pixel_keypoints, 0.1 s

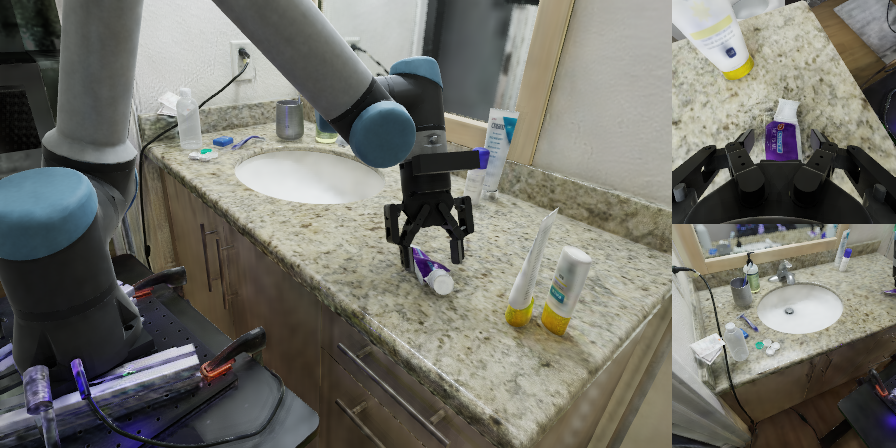R 150 57 652, 10 99 3, -96 11 -26, 73. Camera 379, 3 -88 -47

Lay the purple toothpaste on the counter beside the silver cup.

R588443504623553504567565503
